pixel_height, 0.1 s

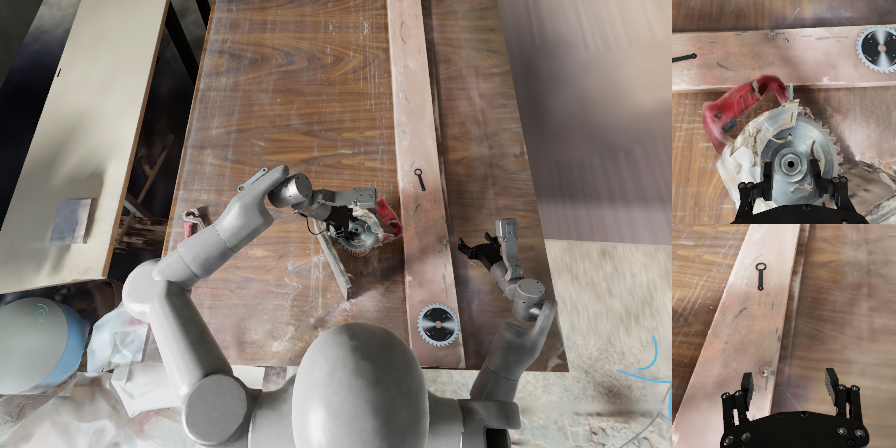R 388 1027 375, -17 59 79, 98 1 20, 71. L 44 961 391, 58 82 2, 3 0 -100, 37. Camera 1187, 0 92 38, 100 0 0

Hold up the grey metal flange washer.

L354227221500500500499
